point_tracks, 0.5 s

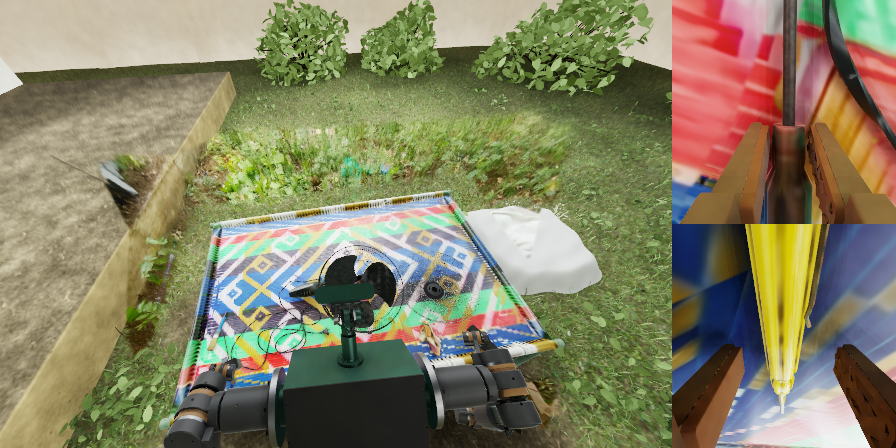R 760 619 1340, 39 43 82, -56 -60 58, 37. L -535 738 1283, -9 49 87, 89 -35 29, 16. Camera 1442, -3 -68 -73
0: (481.6, 339.6, 1.242)
1: (484.5, 345.6, 1.324)
2: (475.0, 336.3, 1.356)
10: (223.6, 370.1, 1.179)
11: (234.0, 367.9, 1.288)
12: (226.9, 371.6, 1.278)

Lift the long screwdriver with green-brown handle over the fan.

0: (481.5, 339.6, 1.244)
1: (481.3, 342.5, 1.336)
2: (477.9, 339.2, 1.347)
10: (223.6, 370.1, 1.179)
11: (232.5, 368.7, 1.286)
12: (228.5, 370.8, 1.280)
